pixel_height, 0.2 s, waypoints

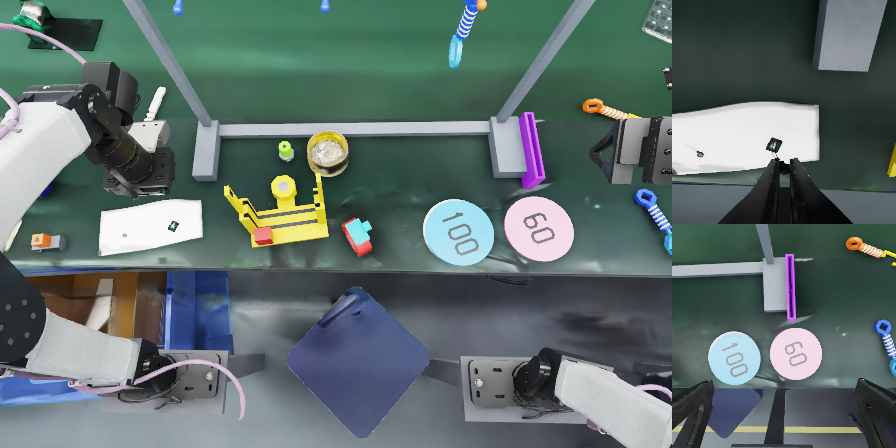R 358 420 219, -2 89 45, 100 3 -2, 90. L -318 623 263, 0 100 1, 100 0 6, 6. Camera 715, -1 95 30, 100 2 0

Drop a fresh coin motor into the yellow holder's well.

R638154294 L189161187500526501496
